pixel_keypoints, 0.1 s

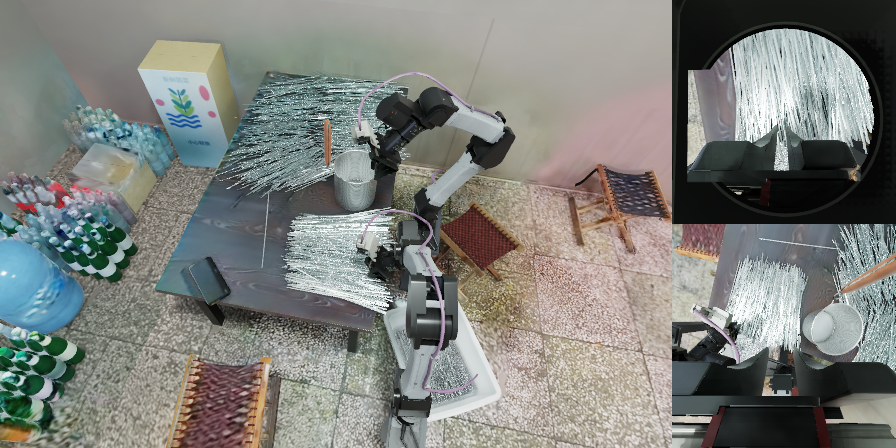R 110 -150 1069, -63 51 59, -14 -82 56, 39. L 107 151 1174, -68 22 70, 33 -77 55, 14. Camera 1594, 0 -57 -82

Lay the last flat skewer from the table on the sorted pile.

R569381500541435498537408502 L549548488526547498520565495
